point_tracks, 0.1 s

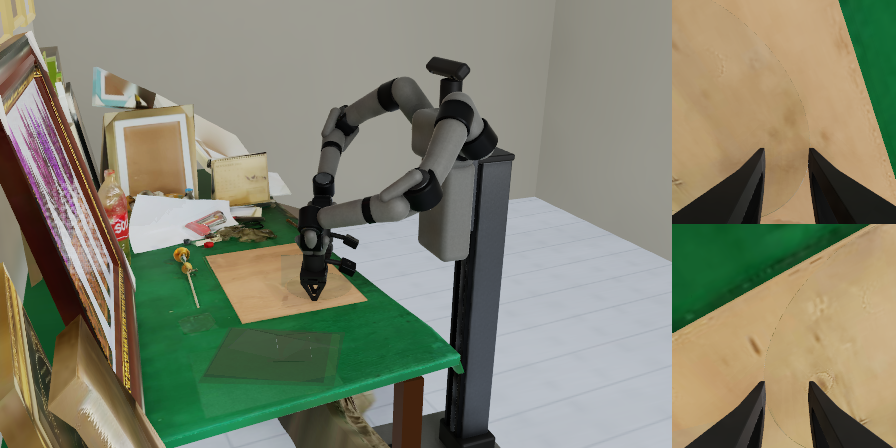R -46 135 1970, -2 98 20, -7 20 -98, 26. L -57 187 1822, 1 87 50, -7 50 -86, 27. Camera 821, 0 -94 -34
0: (321.0, 230.2, 1.946)
1: (321.0, 268.6, 1.993)
2: (319.5, 272.8, 1.947)
10: (313.8, 256.2, 1.762)
11: (314.0, 299.1, 1.801)
12: (315.7, 288.8, 1.842)

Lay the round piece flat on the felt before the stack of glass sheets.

0: (323.4, 226.1, 1.917)
1: (323.2, 265.9, 1.959)
2: (322.2, 269.5, 1.914)
10: (317.7, 249.9, 1.755)
11: (318.0, 292.3, 1.800)
12: (319.4, 281.7, 1.839)
